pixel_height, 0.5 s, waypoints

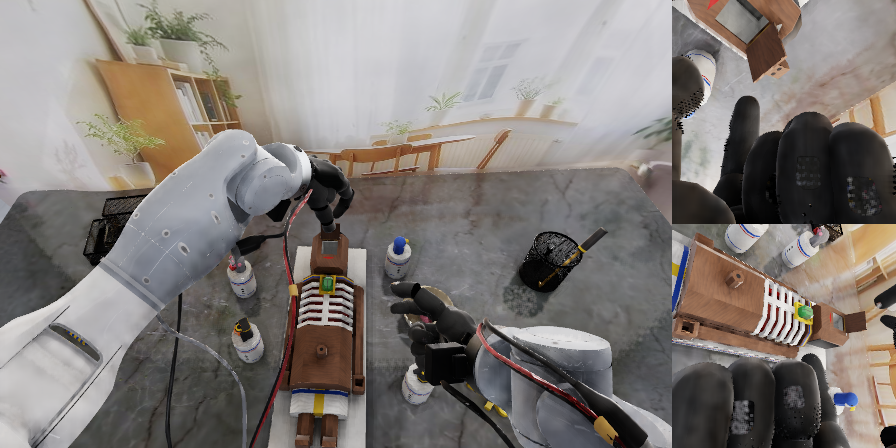R 80 501 276, -75 1 66, -14 -98 -15, 58, tips -35 -113 220, -17 -182 209, -6 -114 116, 1 -118 100, 4 -112 83. L -7 535 474, 30 89 -34, 26 26 93, 30, tips -16 148 195, -7 178 188, -14 134 98, -5 130 90, 3 129 80. Camera 714, 0 75 66, 100 0 0

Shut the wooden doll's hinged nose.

R393309213500500500501t501499500i500501500m500500500 L334209176485460499502t500500500i500500500m500500500l500500500
